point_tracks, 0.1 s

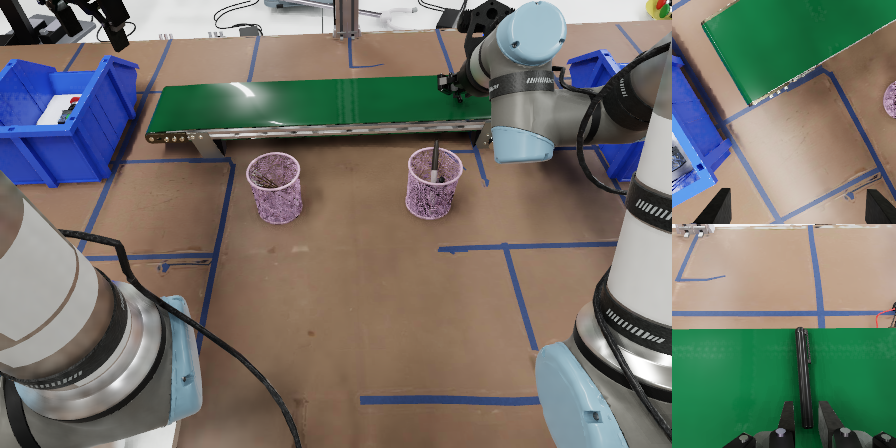R 244 -258 859, 0 -7 100, 100 -4 0, 19. L -336 -257 631, 5 59 80, 88 36 -32, 89. Camera 614, -3 -63 -78
0: (482.1, 74.6, 0.739)
1: (451.7, 91.6, 0.859)
2: (471.8, 90.8, 0.859)
10: (52.4, -47.8, 0.534)
11: (128.1, 52.4, 0.613)
12: (74.3, 35.2, 0.648)

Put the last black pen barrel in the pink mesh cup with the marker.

0: (480.6, 79.3, 0.755)
1: (450.6, 95.5, 0.875)
2: (470.2, 94.6, 0.875)
10: (52.4, -47.9, 0.534)
11: (128.1, 52.4, 0.613)
12: (74.2, 35.1, 0.648)
